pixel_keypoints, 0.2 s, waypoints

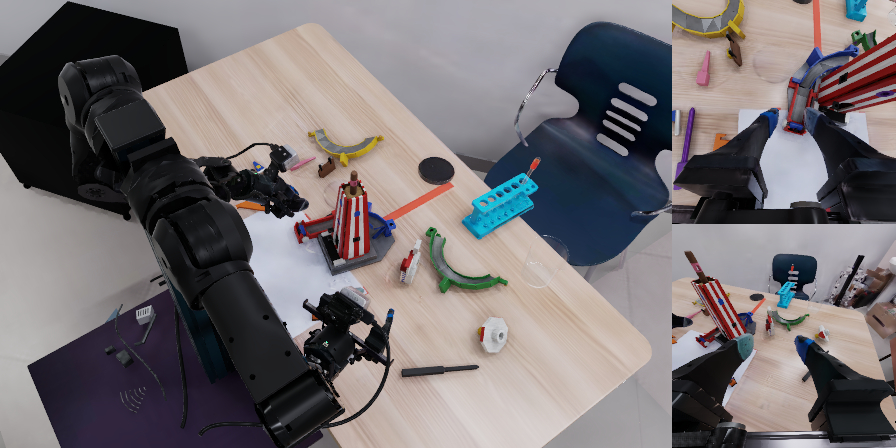R 65 127 999, 59 -47 66, 79 50 -35, 52. L -72 -49 1263, 67 17 72, 54 55 -63, 32. Camera 1094, 1 -57 -82

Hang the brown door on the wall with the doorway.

R496683500523600499557634501 L423417513472449515461433512
